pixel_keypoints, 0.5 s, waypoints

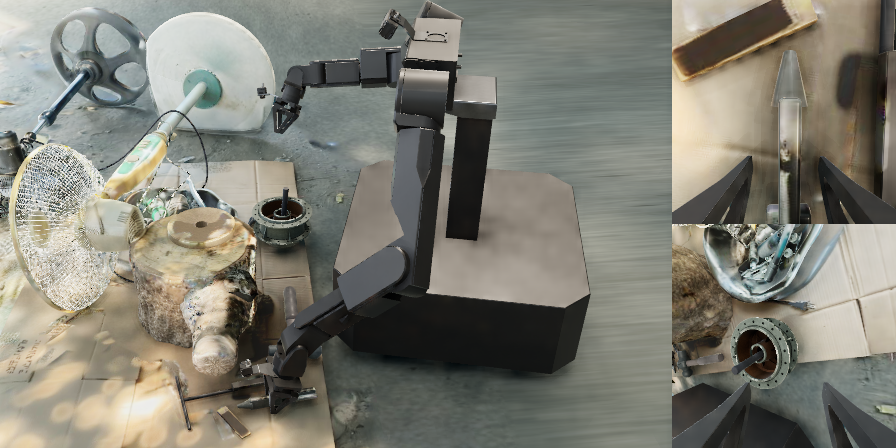R -172 -288 2337, -34 93 12, 14 -8 99, 54. L -146 408 1759, -34 84 42, -27 -51 82, 50. Base. Camera 1386, 0 -83 -56

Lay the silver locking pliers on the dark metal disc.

R457304500441359498447360502 L453700501437756489439765512 B500500500
